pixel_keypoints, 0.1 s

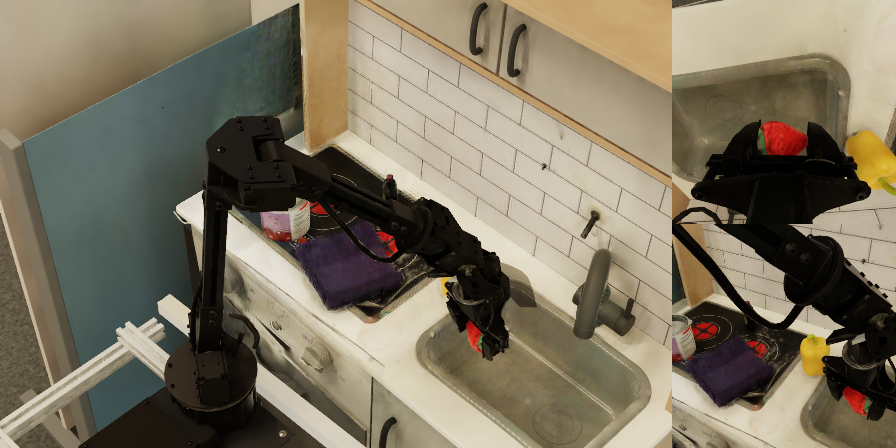R 163 124 1283, 20 58 79, -58 -58 58, 40. Camera 1103, 0 -71 -70

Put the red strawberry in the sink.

R658617494674710503663692485
